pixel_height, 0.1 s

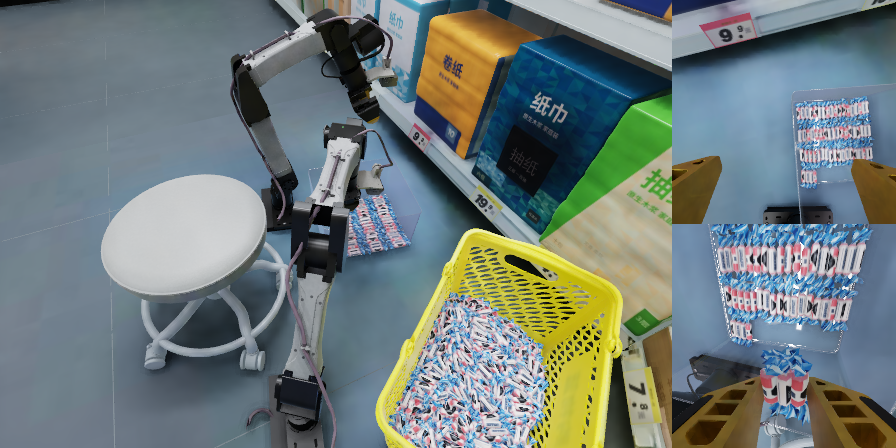R 17 655 660, -5 97 22, 25 22 -94, 29. L 93 509 874, 44 90 5, 14 -2 -99, 94. Camera 821, 0 75 66, 100 0 0

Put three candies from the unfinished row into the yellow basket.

R363199227506498484493 L370110312
